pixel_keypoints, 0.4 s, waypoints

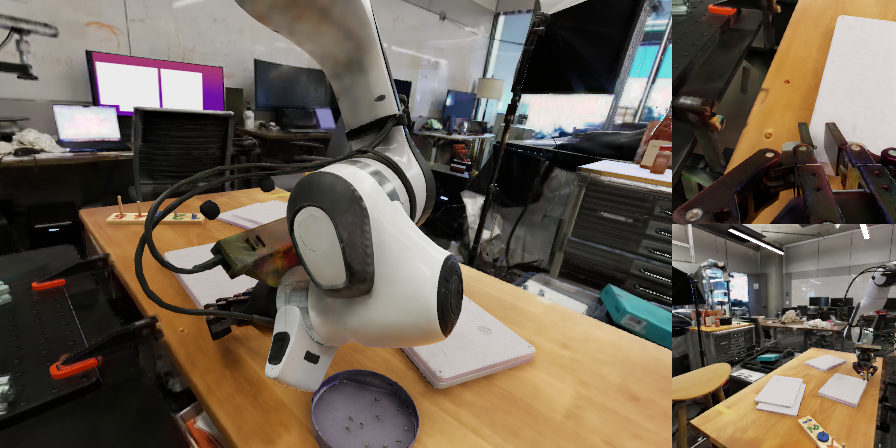R -168 121 503, -78 18 60, 56 -23 80, 13. Camera 333, 8 -94 -34

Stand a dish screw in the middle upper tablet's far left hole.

R438616492368634479395611506
